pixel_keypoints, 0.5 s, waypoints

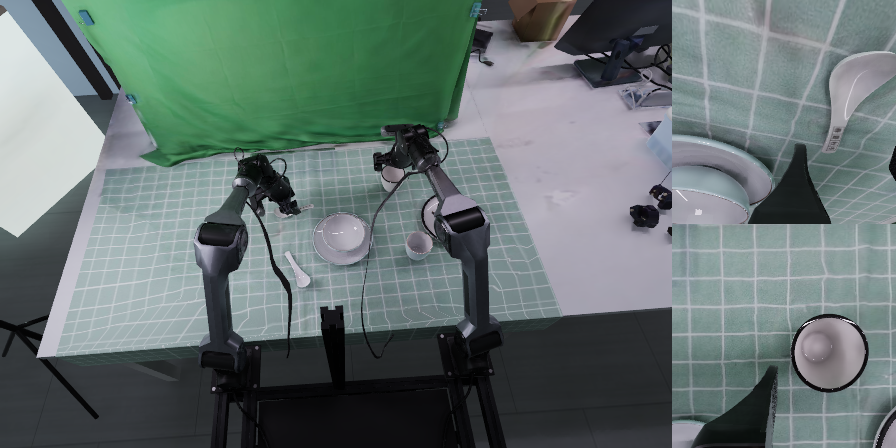R 180 -172 1130, -2 17 99, 100 -6 3, 98. L -132 -65 1160, 37 37 85, -32 -81 49, 61. Camera 1022, -2 -50 -86

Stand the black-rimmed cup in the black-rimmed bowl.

R563412564536431559576428557 L438442500454452502461486498
